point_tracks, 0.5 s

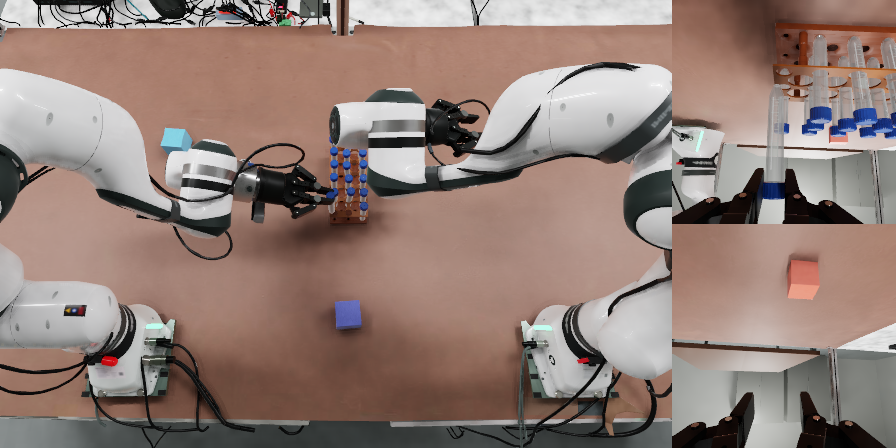R 310 -211 885, 88 -10 46, -29 -89 35, 42. L -20 -65 959, 91 13 38, -2 -93 37, 20. Camera 1045, -1 -35 -94
0: (434.8, 127.5, 0.830)
1: (482.6, 139.6, 0.874)
2: (471.0, 116.7, 0.896)
10: (279.0, 188.5, 0.913)
11: (327.6, 189.1, 0.967)
12: (327.8, 204.4, 0.952)

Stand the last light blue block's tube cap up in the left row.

0: (434.8, 127.4, 0.830)
1: (482.6, 139.5, 0.874)
2: (471.1, 116.7, 0.896)
10: (282.9, 189.6, 0.927)
11: (330.8, 193.7, 0.976)
12: (330.9, 201.3, 0.969)
